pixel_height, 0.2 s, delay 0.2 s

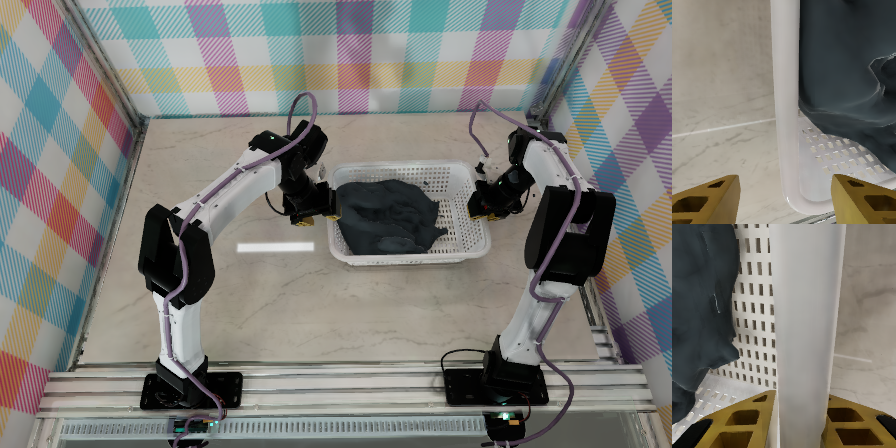R 305 878 534, -34 94 -3, 94 34 5, 12. L -47 819 498, 34 94 -1, 94 -33 2, 46. Camera 965, -2 86 51, 100 2 0

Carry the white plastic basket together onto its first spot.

R477217088500500500488 L333235095501497500499
